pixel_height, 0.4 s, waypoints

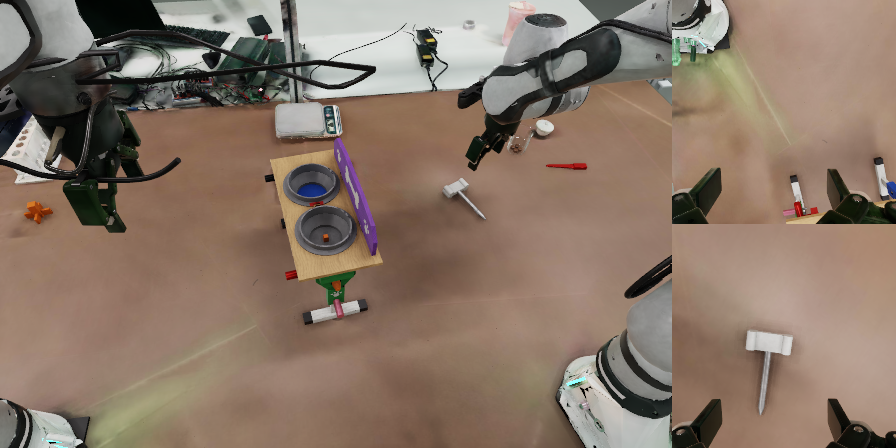R 353 718 761, -4 100 6, 76 -1 65, 87. L -283 442 383, -1 100 0, -2 0 100, 88. Camera 857, 0 79 62, 100 0 0

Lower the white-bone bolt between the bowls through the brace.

R466164109500516502501 L129205414500500500499
